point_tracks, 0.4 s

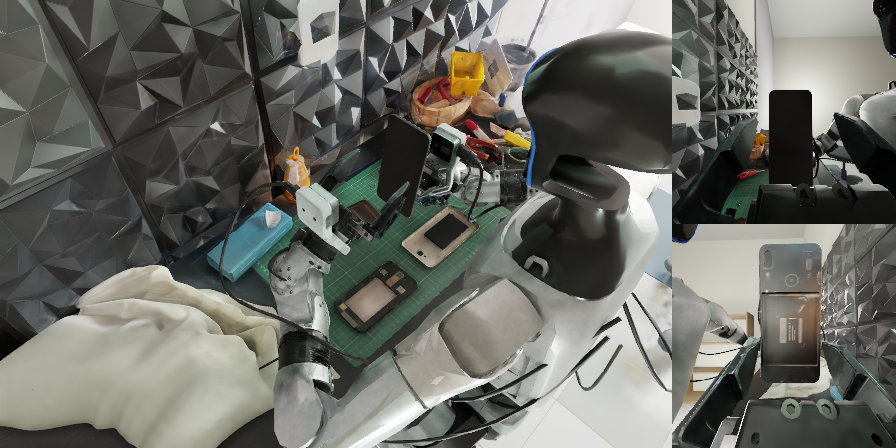R 97 -58 654, -62 15 -77, -70 -55 45, 69. L 55 -67 574, 62 -78 -3, 69 56 -46, 81. Camera 663, 0 -62 -78
0: (437.8, 178.3, 0.746)
1: (425.6, 200.2, 0.634)
2: (379.3, 169.5, 0.674)
10: (320.9, 244.9, 0.577)
11: (408.1, 192.9, 0.551)
12: (351.1, 153.4, 0.598)

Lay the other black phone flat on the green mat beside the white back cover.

0: (437.8, 178.3, 0.746)
1: (421.8, 197.7, 0.637)
2: (382.7, 171.7, 0.671)
10: (315.4, 244.3, 0.568)
11: (403.9, 191.2, 0.540)
12: (345.5, 150.8, 0.587)
